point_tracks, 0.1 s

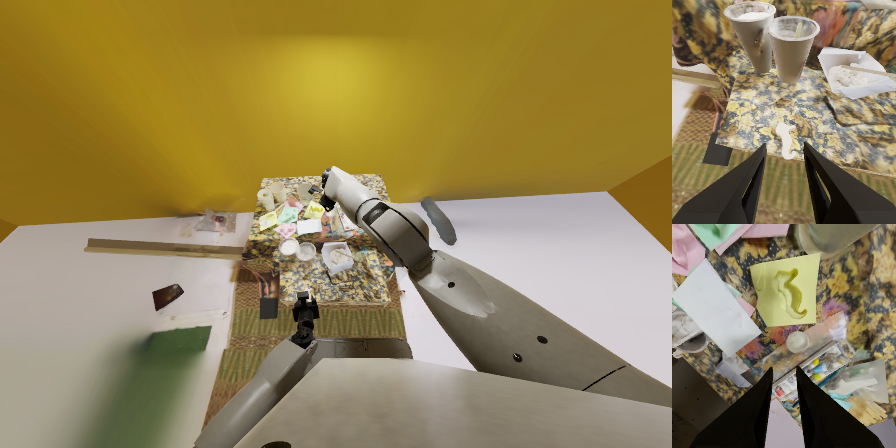R -36 -79 934, -10 50 86, 44 -75 48, 27. L -130 333 840, -11 -33 94, 99 -12 8, 44. Base. Camera 969, 0 -54 -84
0: (330.5, 192.6, 0.830)
1: (326.4, 211.5, 0.922)
2: (330.8, 204.7, 0.945)
10: (305.9, 320.1, 0.728)
11: (314.0, 297.3, 0.843)
12: (299.6, 299.5, 0.838)
base: (0.000, 0.000, 0.000)

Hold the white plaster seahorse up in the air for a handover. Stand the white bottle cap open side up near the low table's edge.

0: (330.3, 192.7, 0.831)
1: (326.2, 211.5, 0.923)
2: (330.6, 204.7, 0.946)
10: (305.9, 320.1, 0.728)
11: (314.1, 297.3, 0.843)
12: (299.5, 299.5, 0.838)
base: (0.000, 0.000, -0.001)
